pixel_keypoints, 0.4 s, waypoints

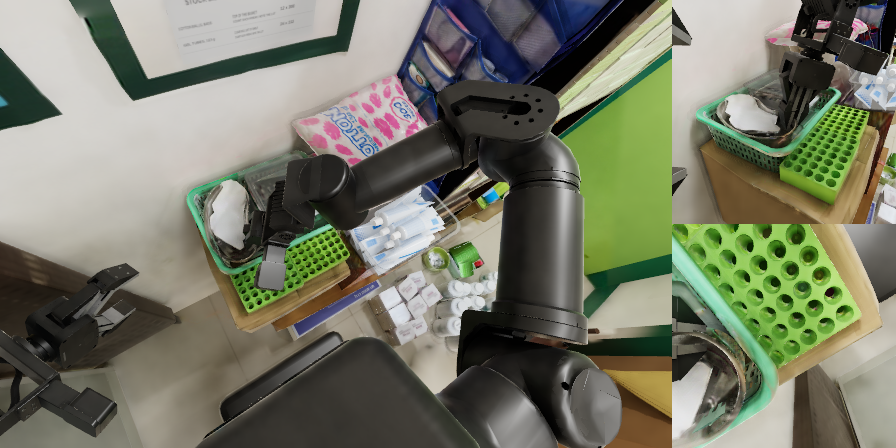R -182 45 683, -50 33 80, -87 -23 -44, 9. L -324 100 483, 36 -45 82, -42 70 57, 88. Camera 750, 18 -38 -91

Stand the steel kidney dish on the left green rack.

R441481418426518424416517426 L212681500296622500299562500
